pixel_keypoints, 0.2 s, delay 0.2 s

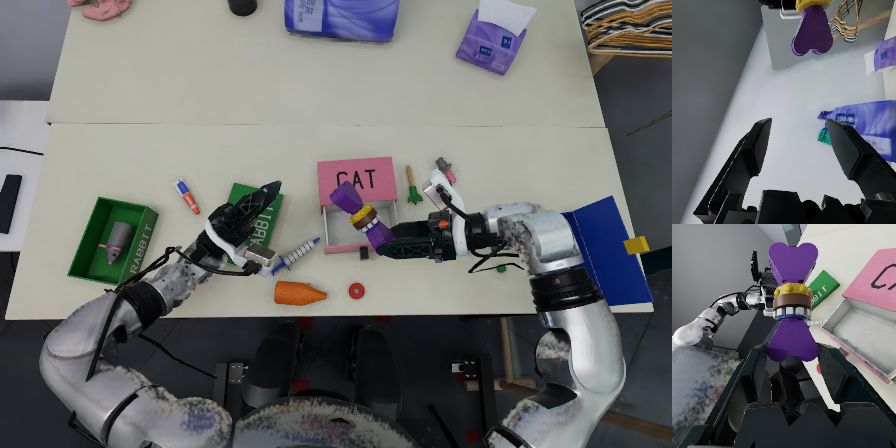R 76 26 534, -92 14 35, 29 -33 90, 51. L -99 -48 530, 73 -63 -28, 15 -25 96, 60. Camera 691, 3 -27 -96

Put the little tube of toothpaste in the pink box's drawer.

R674528470584547555590536480 L386542518438451513416458526
